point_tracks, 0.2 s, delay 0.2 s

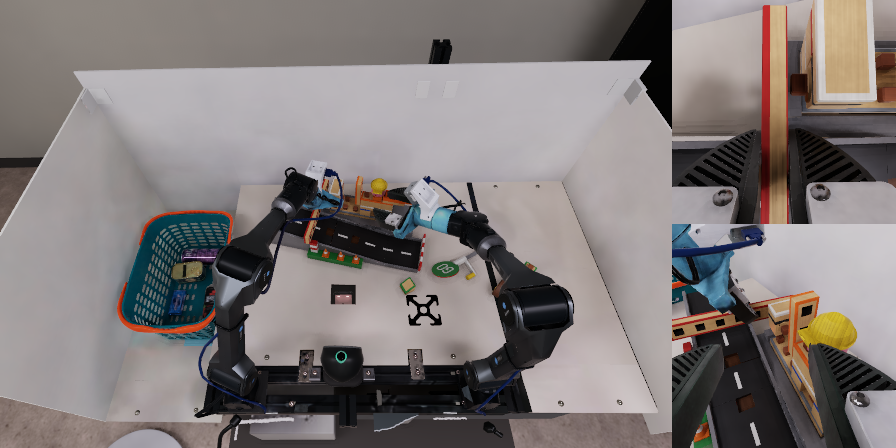R 129 -53 998, -74 -26 62, 60 -68 43, 59. L -51 -58 1130, 13 10 99, 97 19 -15, 16. Camera 1006, -2 -56 -83
0: (425.8, 215.2, 0.925)
1: (376.8, 213.8, 0.981)
2: (393.2, 194.0, 1.015)
10: (311.0, 197.4, 1.012)
11: (324.6, 205.5, 1.128)
12: (313.0, 203.3, 1.133)

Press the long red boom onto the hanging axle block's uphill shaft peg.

0: (425.8, 215.2, 0.925)
1: (376.8, 213.9, 0.981)
2: (393.3, 193.9, 1.016)
10: (311.4, 197.8, 1.014)
11: (322.3, 205.6, 1.131)
12: (315.8, 204.3, 1.134)
